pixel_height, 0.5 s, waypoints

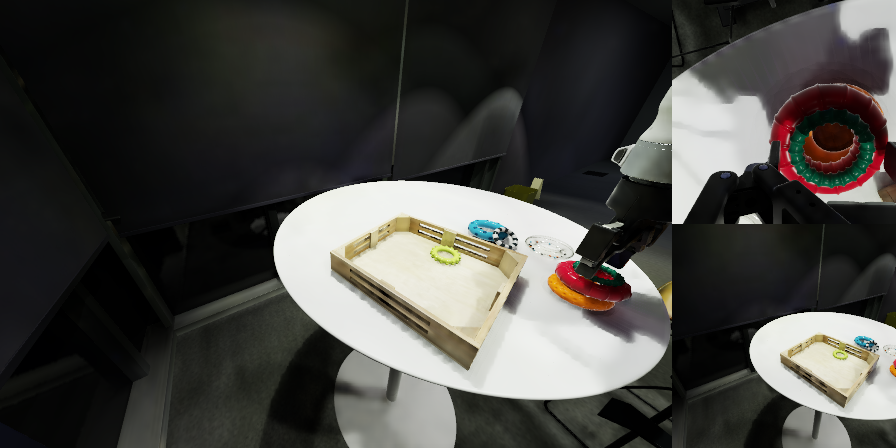R 462 272 294, 0 100 1, -96 0 -27, 77. Camera 333, -2 48 88, 100 4 0

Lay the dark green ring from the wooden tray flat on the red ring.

R618244116500499500501
